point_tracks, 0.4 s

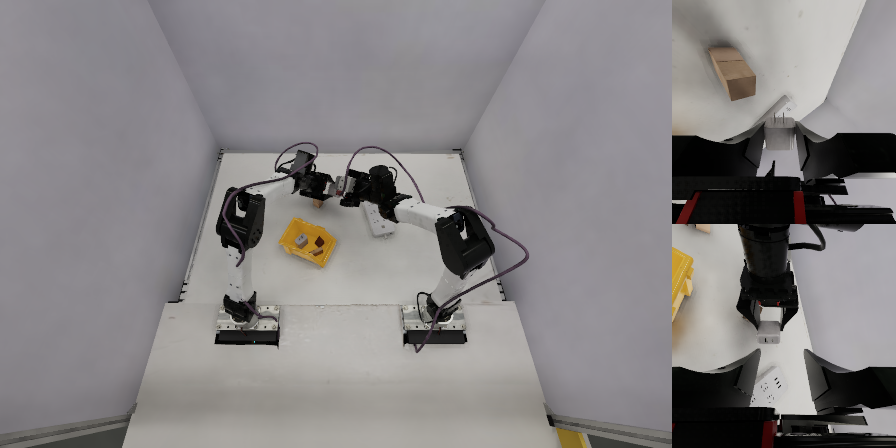R 43 -135 999, -73 -29 61, 23 -96 -18, 71. L -23 -134 1072, 40 0 92, 24 -97 -10, 48. Camera 974, 0 -49 -87
0: (375.2, 194.2, 0.925)
1: (344.9, 199.0, 1.007)
2: (350.9, 174.2, 0.991)
10: (315.6, 185.4, 0.962)
11: (332.1, 180.7, 1.069)
12: (328.0, 197.8, 1.076)

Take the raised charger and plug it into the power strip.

0: (375.2, 194.0, 0.925)
1: (345.0, 198.8, 1.007)
2: (350.8, 174.3, 0.991)
10: (315.3, 181.5, 0.941)
11: (331.6, 180.8, 1.047)
12: (330.2, 187.1, 1.051)
